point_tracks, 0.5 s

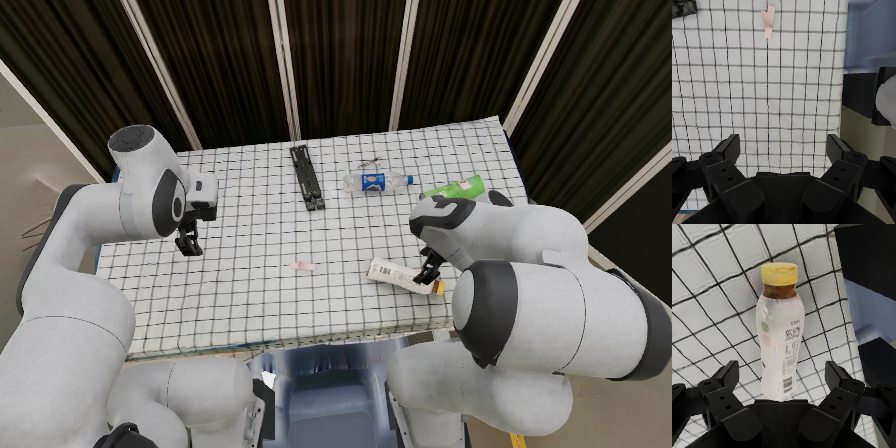R 229 115 1080, -34 49 80, -32 74 -59, 85. L -309 23 905, 2 48 88, 8 87 -48, 85. Camera 1114, -2 -49 -87
0: (445.3, 247.1, 0.984)
1: (424.1, 251.4, 1.111)
2: (416.5, 282.7, 1.050)
10: (180.4, 206.8, 0.800)
11: (197.7, 255.3, 0.880)
12: (201.6, 214.3, 0.930)

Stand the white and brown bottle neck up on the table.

0: (445.2, 249.6, 0.996)
1: (424.1, 253.5, 1.123)
2: (416.4, 284.4, 1.062)
